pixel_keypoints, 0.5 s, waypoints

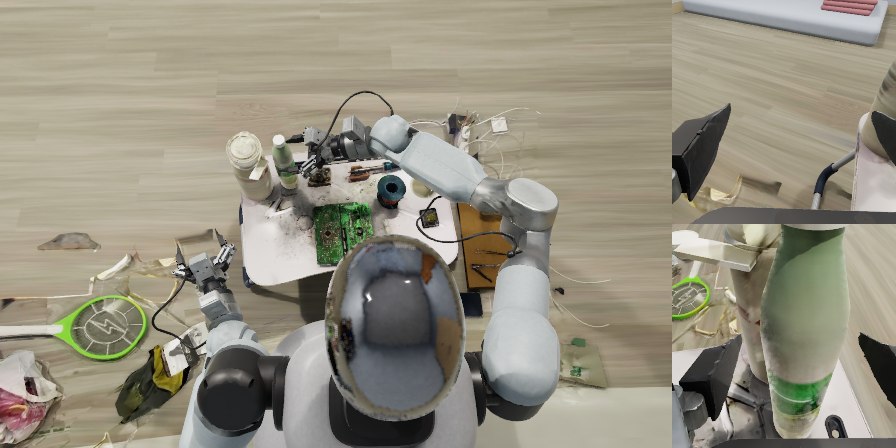R -137 -177 1229, -90 9 42, 6 -94 33, 79. L -336 32 1132, -42 -73 54, 90 -41 13, 92. Camera 1513, -1 -33 -94

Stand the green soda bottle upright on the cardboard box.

R489390501447415506449385496 L375578500383505500340534500
